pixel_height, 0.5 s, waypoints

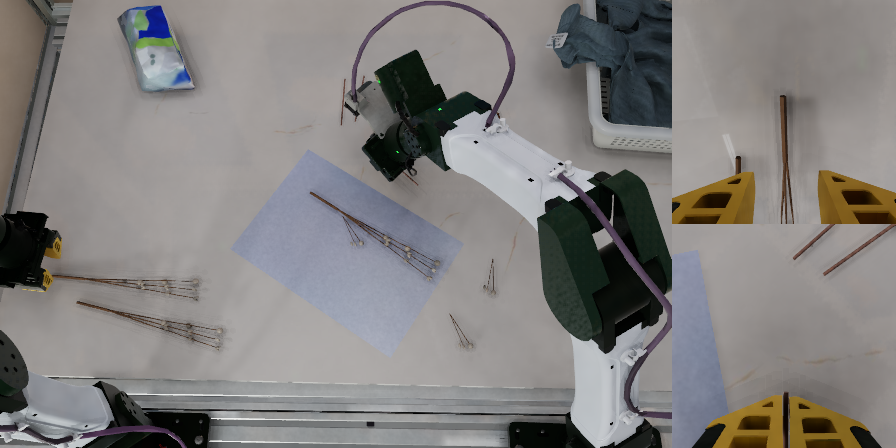R 38 806 429, -32 89 34, 72 0 69, 1. L -451 794 243, 5 100 0, 13 0 99, 28. Camera 856, -4 93 35, 100 4 0

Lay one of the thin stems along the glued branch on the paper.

R339163075508482507499 L048266061500500501501
